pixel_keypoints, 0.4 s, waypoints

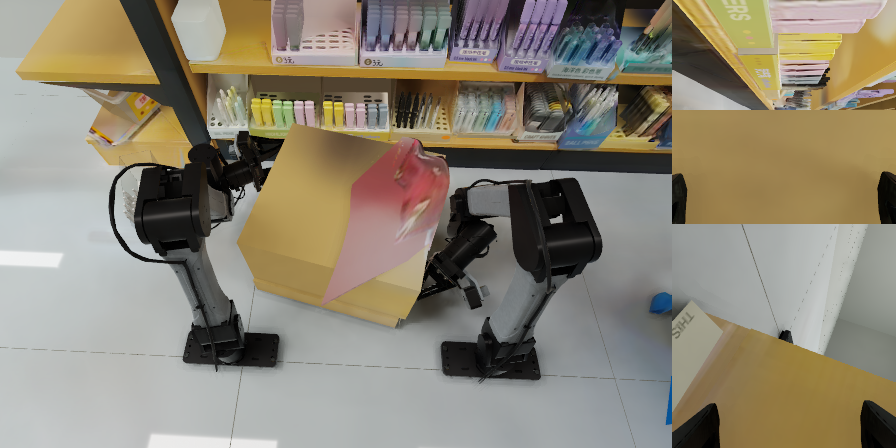R 173 142 787, -71 70 2, -12 -10 -99, 69. L -124 -158 897, 89 -39 24, 1 -51 -86, 92. Camera 857, 0 -50 -87

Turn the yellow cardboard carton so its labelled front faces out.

R614538501565587489569586496 L409429507456387503461432494
